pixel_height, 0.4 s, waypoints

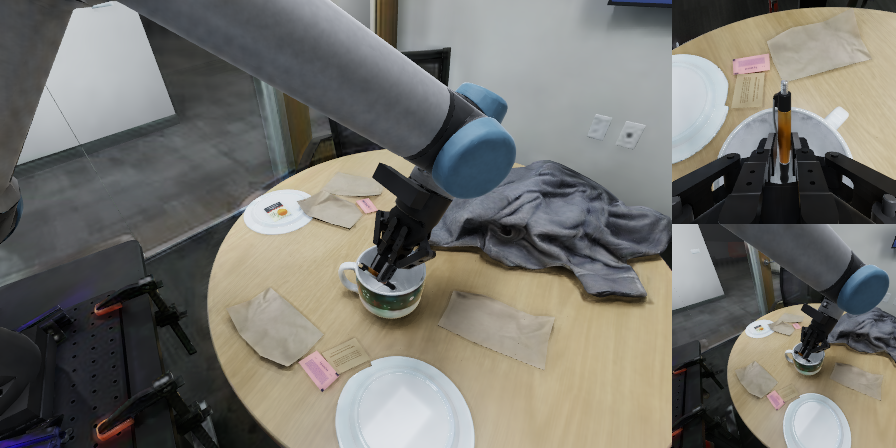R 46 428 402, -49 83 -27, -48 0 88, 13. Camera 524, -5 63 77, 100 8 0

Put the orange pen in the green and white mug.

R381271088500500501487
